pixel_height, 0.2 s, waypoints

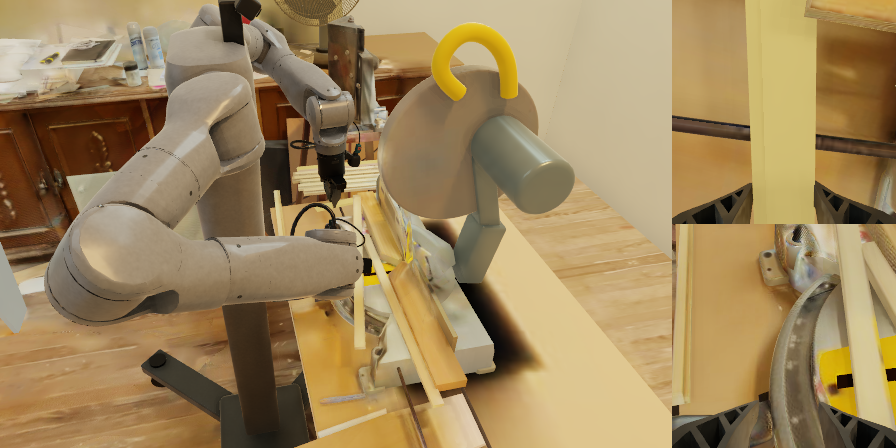R -7 648 742, 3 67 74, 100 0 -4, 24. L -17 722 1074, 0 100 -1, 35 -1 -94, 23. Camera 793, 0 59 81, 100 0 0

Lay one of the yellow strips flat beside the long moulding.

R333266144500500500499 L328199071500512500477
